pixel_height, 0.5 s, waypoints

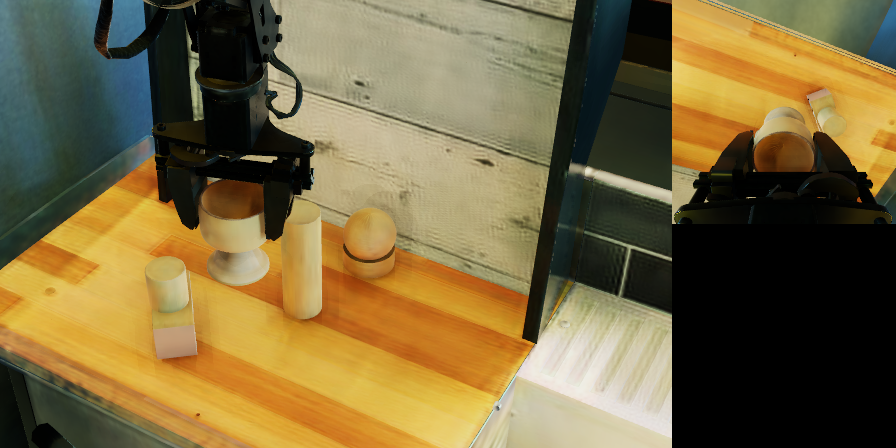R -64 395 536, -1 100 1, -98 -1 20, 48. Camera 524, 0 61 80, 100 0 0

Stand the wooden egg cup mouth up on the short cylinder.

R167188130500498499493
